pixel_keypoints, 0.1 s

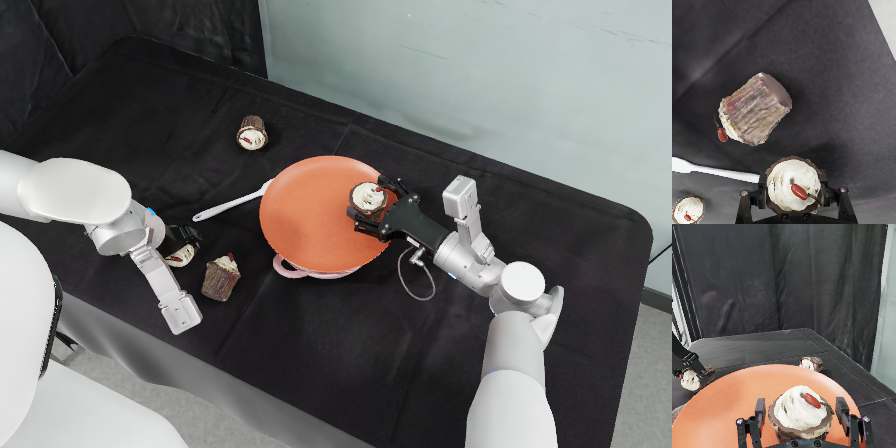R 54 -39 863, -77 -54 34, 64 -65 42, 70. L -260 45 922, 6 24 97, -86 50 -7, 50. Camera 871, 0 -54 -84

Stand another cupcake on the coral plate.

R599526500515492499553435501 L315516498328553499359527498
